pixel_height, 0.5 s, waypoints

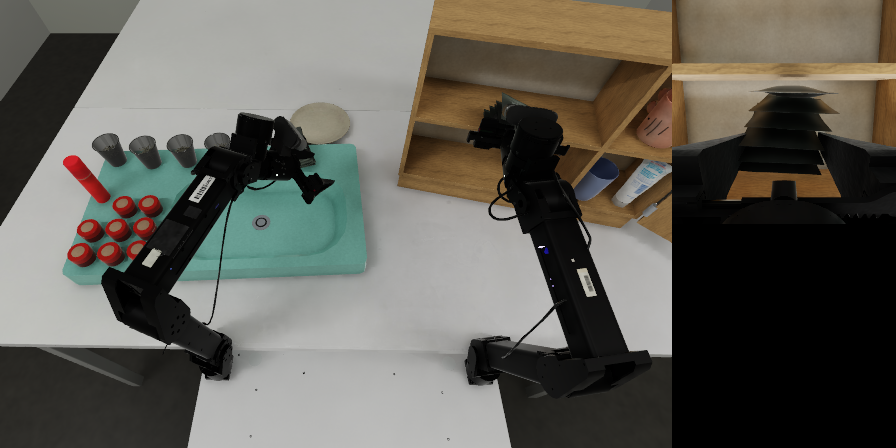R 347 514 570, 24 20 95, -97 0 24, 66. L -37 615 540, 72 55 42, -50 -1 86, 87. Camera 837, 0 84 54, 100 0 0

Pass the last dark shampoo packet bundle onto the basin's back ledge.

R489157307500459501490 L332186247499562500501
